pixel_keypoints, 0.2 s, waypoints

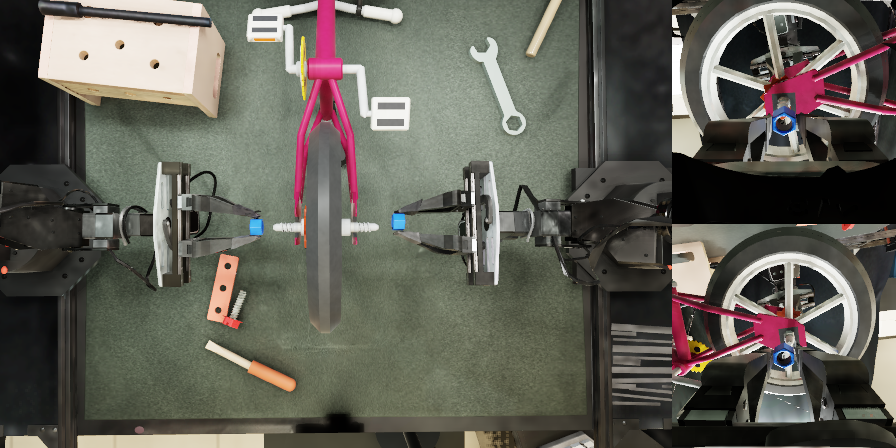R 82 -2 526, -100 -1 0, -1 99 -15, 19. L -103 4 525, 100 0 1, 0 -100 -5, 19. Camera 704, 1 -1 -100

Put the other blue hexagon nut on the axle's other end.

R663504501565484497566523499 L317504500416485500416524500
